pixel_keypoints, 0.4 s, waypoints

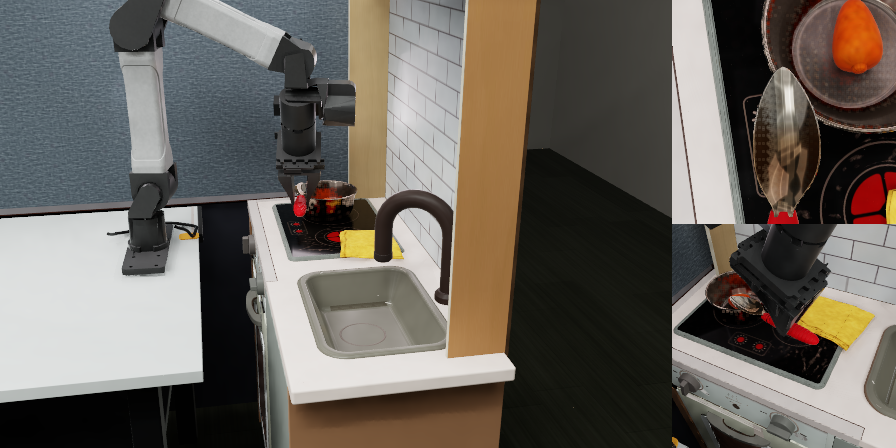R -63 -38 1277, -1 69 72, 100 0 1, 18. Camera 496, 0 -93 -36

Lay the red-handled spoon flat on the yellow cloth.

R487405484490483486501485482
